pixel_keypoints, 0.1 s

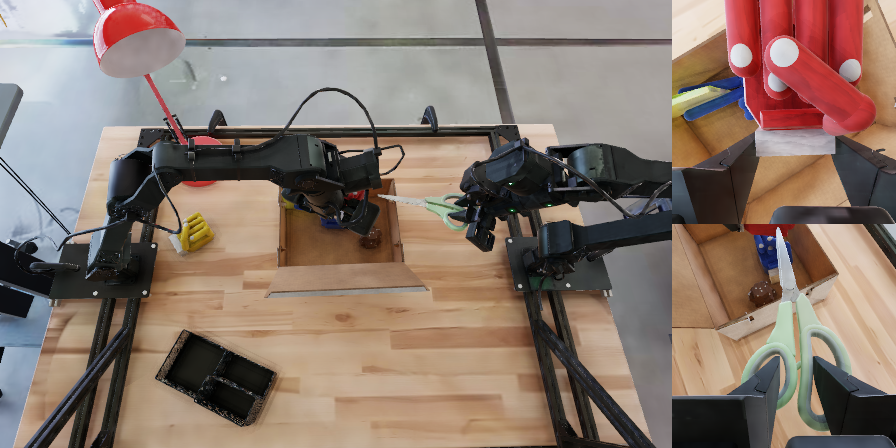R 235 -26 732, -51 15 85, 39 -83 39, 24. L 2 -21 783, 19 25 95, 87 41 -29, 49. Camera 834, 1 -40 -92

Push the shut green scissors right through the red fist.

R673462506616488511619475498 L488457500506489508496481492
